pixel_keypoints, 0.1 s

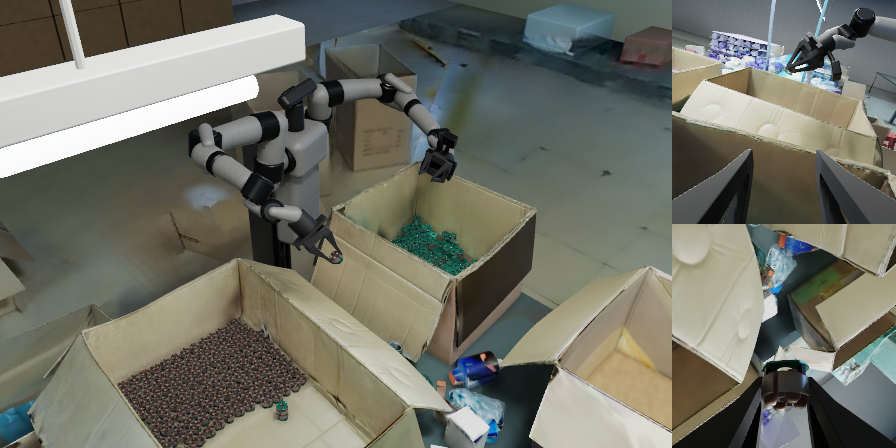R -4 78 1445, 68 70 24, 71 -71 5, 27. L 268 -145 1740, -54 43 -73, -81 -50 30, 39. Base. Camera 2072, 0 -83 -56

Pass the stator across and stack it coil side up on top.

R454506491477574475490559479 L607405501581419501601436500 B500500500
